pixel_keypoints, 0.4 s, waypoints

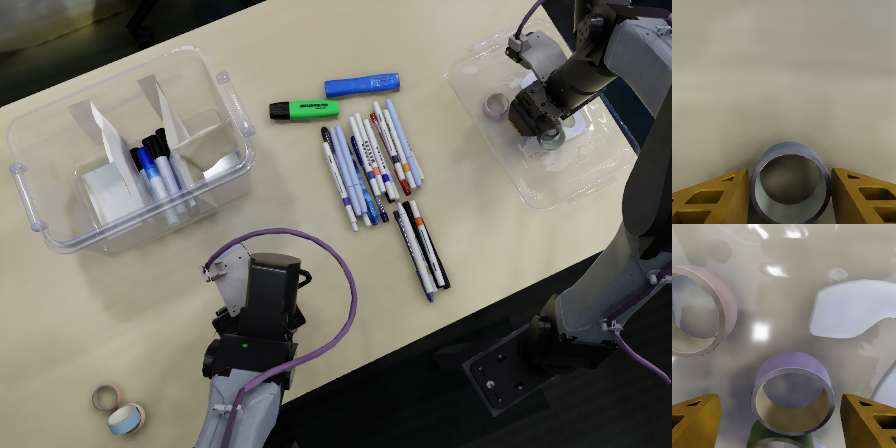R 308 -172 870, -10 16 98, 82 -55 17, 57. L -115 111 801, -22 -14 97, 86 -49 12, 37. Camera 830, 0 -24 -97

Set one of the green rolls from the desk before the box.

R740282503681345504717309502 L428655509426611505413622511
